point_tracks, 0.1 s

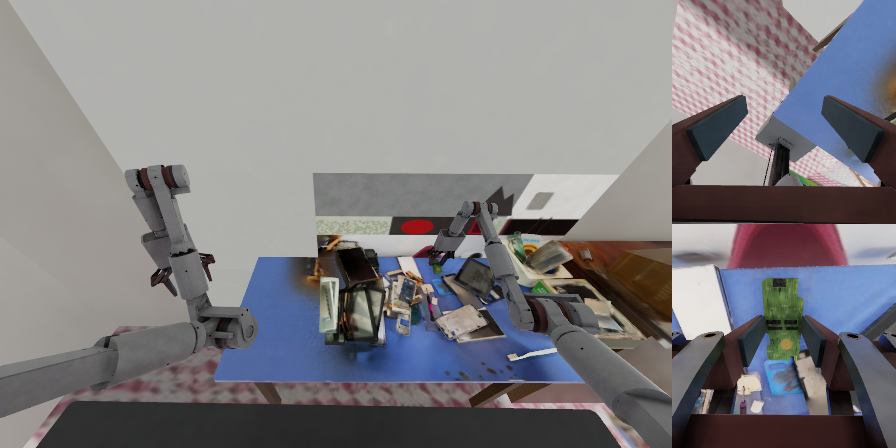R 442 171 941, -1 71 70, 100 2 -2, 41. L -398 175 598, -3 82 57, 80 -33 51, 78. Base. Camera 760, 1 -78 -63
0: (446.2, 245.2, 0.857)
1: (429.3, 262.5, 0.941)
2: (443.2, 262.9, 0.940)
10: (176.8, 254.9, 0.529)
11: (212.8, 278.4, 0.623)
12: (173.1, 295.1, 0.573)
base: (0.000, 0.000, 0.000)

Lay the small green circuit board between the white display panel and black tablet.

0: (446.0, 245.5, 0.858)
1: (430.3, 262.9, 0.943)
2: (441.7, 263.2, 0.942)
10: (176.7, 254.9, 0.529)
11: (212.8, 278.4, 0.623)
12: (173.1, 295.1, 0.573)
